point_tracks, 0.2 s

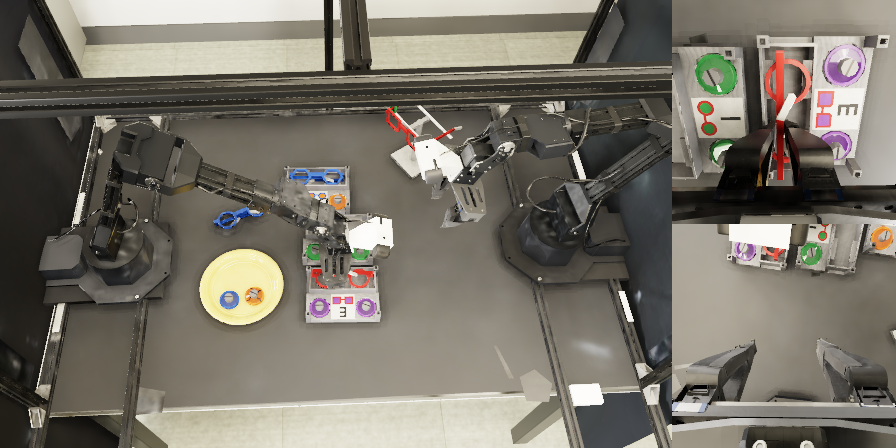R 198 -29 1125, -35 54 77, -15 -84 52, 61. L 11 98 1254, 16 51 84, 0 85 -52, 6. Camera 1175, 0 -52 -86
0: (474.2, 170.0, 1.033)
1: (446.3, 226.7, 1.104)
2: (435.7, 191.0, 1.146)
10: (331.3, 242.6, 1.153)
11: (341.1, 276.1, 1.247)
12: (341.0, 265.0, 1.260)

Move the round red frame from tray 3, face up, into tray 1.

0: (474.3, 170.1, 1.033)
1: (446.4, 227.2, 1.104)
2: (435.7, 190.8, 1.147)
10: (331.8, 240.3, 1.144)
11: (342.6, 272.9, 1.240)
12: (342.5, 264.4, 1.250)
